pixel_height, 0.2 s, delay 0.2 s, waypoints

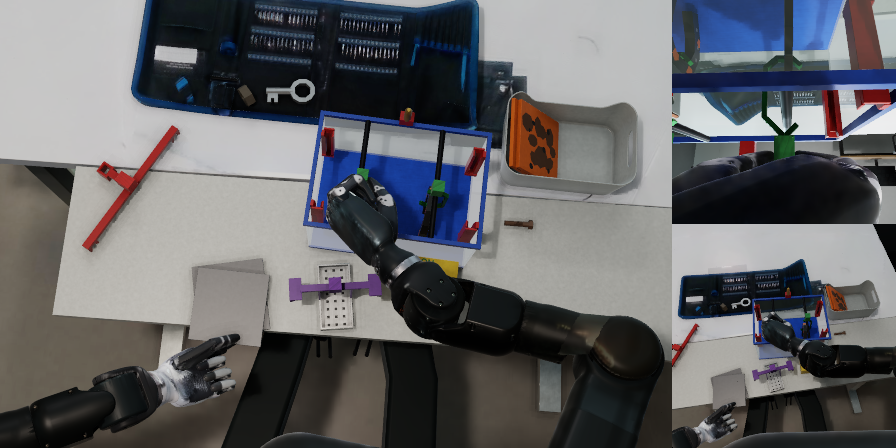R 36 1101 351, 13 58 80, -99 -1 17, 15, tips -33 91 167, -36 132 177, -33 94 115, -52 95 112, -70 99 108. L -146 1272 155, 81 1 59, 0 100 -1, 4, tips 4 96 162, 5 129 172, 14 99 111, 32 102 111, 50 107 111. Camera 1279, 0 97 25, 100 0 0

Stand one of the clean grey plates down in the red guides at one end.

R362180170500500499485t500500500i500499500 L239337008500500500496i500500500
